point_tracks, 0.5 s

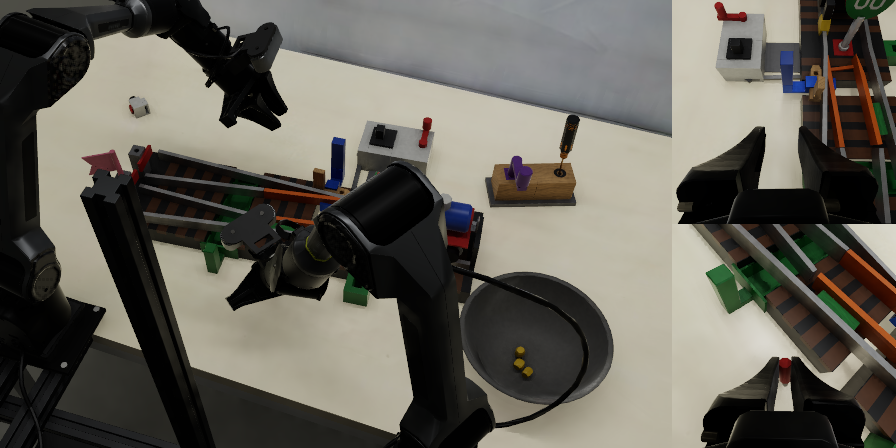R -94 67 1122, -24 4 97, 82 -52 22, 10. L -95 -171 1200, 63 59 51, -22 76 -61, 30. Camera 960, 0 -63 -78
0: (285.8, 270.9, 1.006)
1: (262.9, 275.0, 1.119)
2: (280.2, 264.0, 1.125)
10: (220.8, 61.4, 1.139)
11: (270.8, 125.6, 1.185)
12: (279.4, 104.0, 1.215)

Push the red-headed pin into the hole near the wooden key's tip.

0: (273.8, 271.1, 0.987)
1: (272.1, 249.7, 1.104)
2: (285.7, 246.9, 1.104)
10: (220.9, 61.4, 1.139)
11: (270.8, 125.6, 1.185)
12: (279.4, 104.1, 1.215)
